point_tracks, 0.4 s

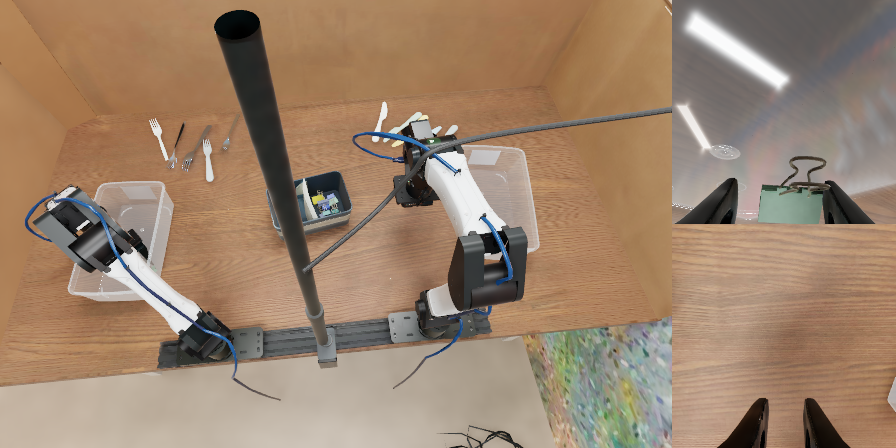R 181 -54 926, 1 32 95, 99 -10 2, 19. L -512 115 1020, 33 67 67, 68 -66 31, 43. Camera 965, -2 -46 -89
0: (421.3, 180.3, 0.812)
1: (403.2, 202.3, 0.925)
2: (419.3, 200.7, 0.926)
10: (109.7, 238.4, 0.940)
11: (152.5, 259.2, 1.030)
12: (132.5, 275.8, 1.010)

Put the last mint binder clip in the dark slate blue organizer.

0: (421.4, 180.3, 0.812)
1: (403.2, 202.3, 0.926)
2: (419.4, 200.7, 0.927)
10: (112.9, 240.1, 0.942)
11: (153.9, 262.9, 1.028)
12: (137.8, 276.2, 1.012)
